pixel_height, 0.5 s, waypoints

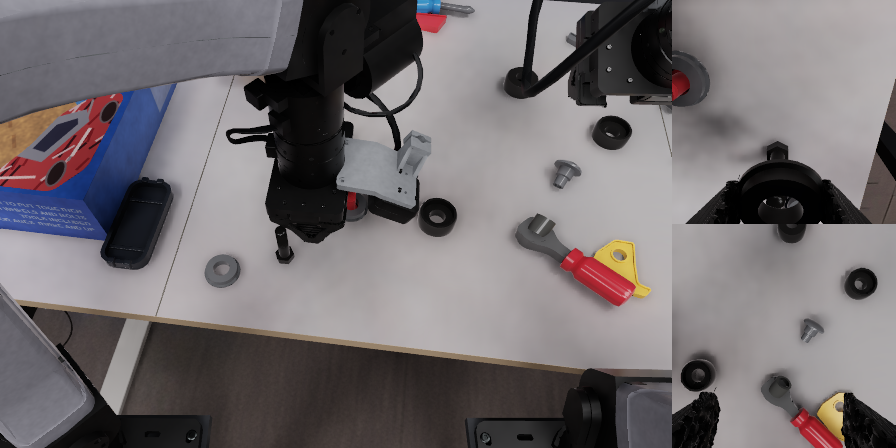R 235 334 350, 2 86 51, 100 -1 -4, 61. L -25 458 296, 0 100 0, -11 0 -99, 40. Camera 555, -1 85 53, 100 1 0

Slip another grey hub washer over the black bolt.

R613085221500500500501 L287207111499503500460
